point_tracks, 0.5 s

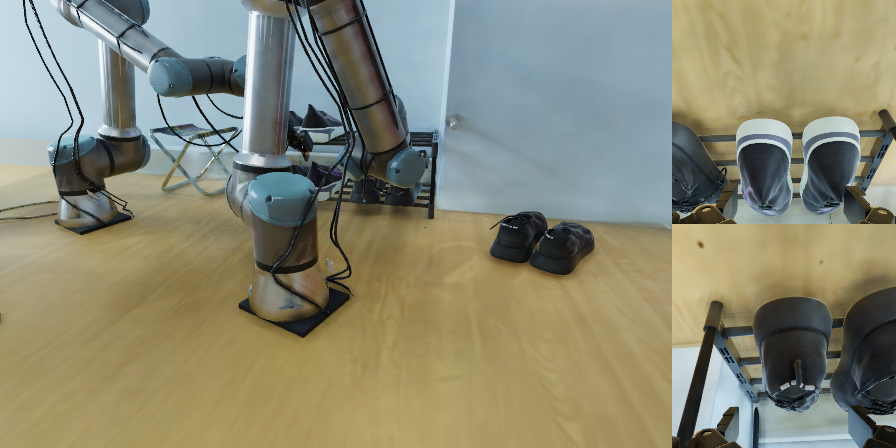R 190 -156 1137, 26 29 92, -94 -13 31, 88. L -124 -188 1124, 19 48 86, -95 -11 28, 87. Camera 426, -1 -93 -38
0: (397.7, 150.0, 1.026)
1: (421.5, 171.0, 1.120)
2: (384.1, 167.7, 1.153)
10: (278.8, 128.5, 1.021)
11: (275.0, 156.3, 1.139)
12: (310.0, 158.7, 1.110)

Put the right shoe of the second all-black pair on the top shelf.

0: (397.5, 144.9, 1.002)
1: (422.6, 167.8, 1.094)
2: (384.6, 163.7, 1.129)
10: (278.8, 128.6, 1.022)
11: (274.9, 156.4, 1.139)
12: (310.1, 158.8, 1.110)
